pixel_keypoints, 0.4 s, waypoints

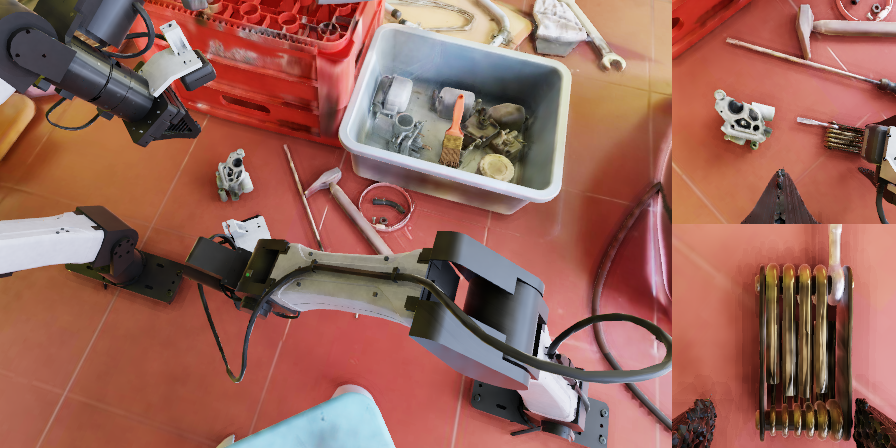R -121 86 736, -15 2 99, 93 -34 14, 67. L -203 -131 604, 46 22 86, 53 71 -46, 0. Camera 728, 1 -41 -91

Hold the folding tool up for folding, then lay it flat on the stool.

R430581513406584511458556511 L281298500359368500354355500
